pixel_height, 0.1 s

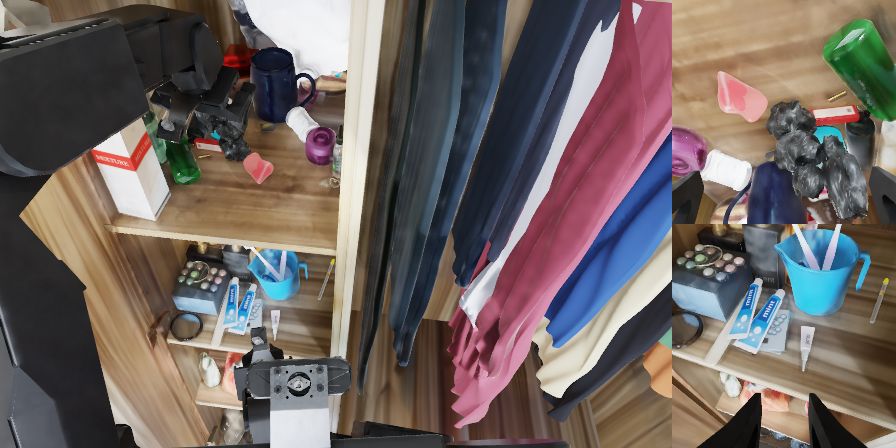R -109 832 415, -17 48 86, 98 -1 20, 25. L -176 451 617, 7 95 31, -96 -2 27, 95. Camera 977, 3 75 66, 100 -3 0

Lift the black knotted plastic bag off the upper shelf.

R263351145500500500501 L199089562513485495502
